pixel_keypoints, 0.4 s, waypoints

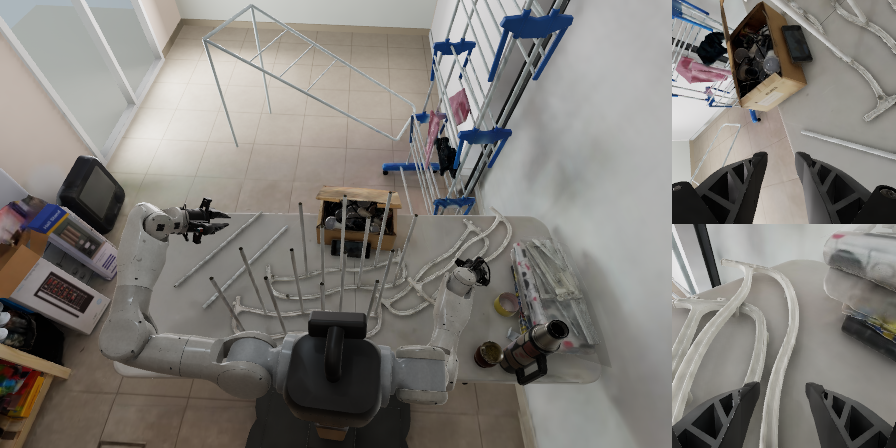R 573 173 1467, 59 -18 79, 70 59 -39, 36. L -365 -12 1191, 56 2 83, -33 92 20, 21. Camera 1379, 1 -56 -83

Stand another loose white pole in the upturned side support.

R631576500634557500646570500 L342567617375563597370544609
